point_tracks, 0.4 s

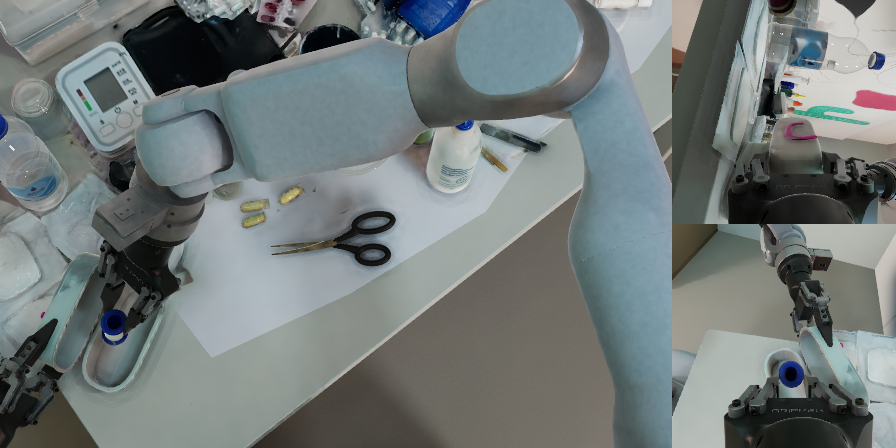R -248 109 1165, -38 63 68, -73 -65 20, 28. L -322 127 1205, 54 -82 21, -16 -35 -92, 62. Camera 1262, 0 -29 -96
0: (144.7, 255.7, 1.084)
1: (132.6, 334.6, 1.161)
2: (103.2, 305.9, 1.170)
10: (-0.2, 420.2, 1.180)
11: (47.2, 323.6, 1.168)
12: (75.7, 341.1, 1.243)

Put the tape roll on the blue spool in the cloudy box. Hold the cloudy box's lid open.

0: (133.9, 262.7, 1.086)
1: (114.1, 332.8, 1.165)
2: (102.0, 321.1, 1.169)
10: (-0.4, 420.5, 1.180)
11: (54.5, 328.5, 1.187)
12: (68.6, 337.2, 1.224)
